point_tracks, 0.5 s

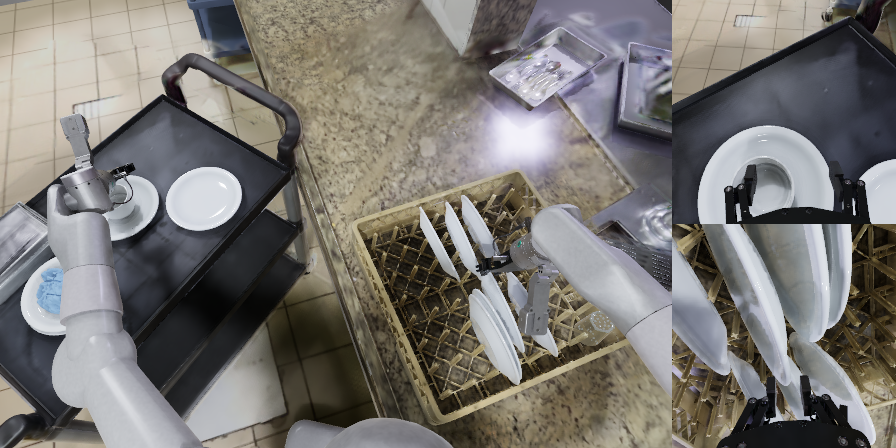R 329 98 903, -9 32 94, -99 3 -11, 22. L -547 -124 1045, -31 -26 92, 91 -37 20, 69. Camera 1041, 0 -49 -87
0: (520.2, 256.4, 0.789)
1: (501.2, 269.9, 0.905)
2: (482.1, 270.8, 0.900)
10: (102.6, 181.2, 0.935)
11: (130.4, 166.8, 1.054)
12: (93.5, 179.5, 1.036)

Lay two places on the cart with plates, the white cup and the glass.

0: (526.9, 252.4, 0.764)
1: (506.6, 266.8, 0.879)
2: (487.1, 267.7, 0.875)
10: (102.6, 181.2, 0.935)
11: (130.6, 166.7, 1.054)
12: (93.3, 179.6, 1.036)
